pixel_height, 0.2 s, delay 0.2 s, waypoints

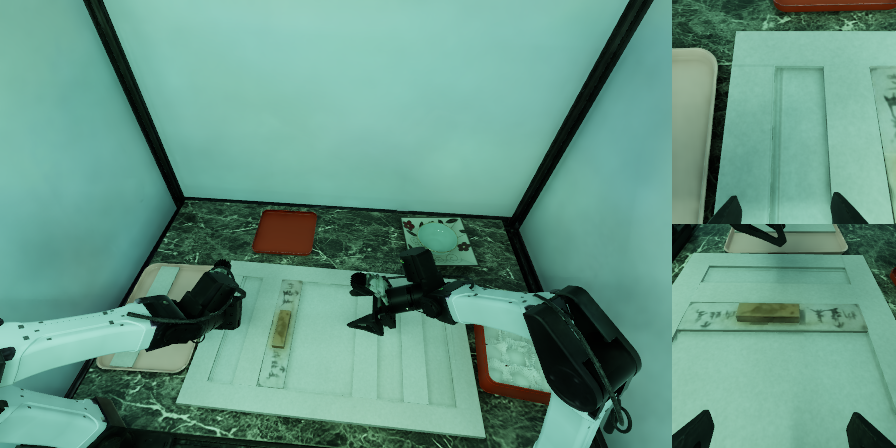R 51 705 410, -88 48 8, 9 0 100, 80. L -250 725 428, 4 75 66, 100 0 -7, 55. Camera 817, 1 72 70, 100 -1 0

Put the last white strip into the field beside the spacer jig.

R354308112501500501499 L206301095497504500517
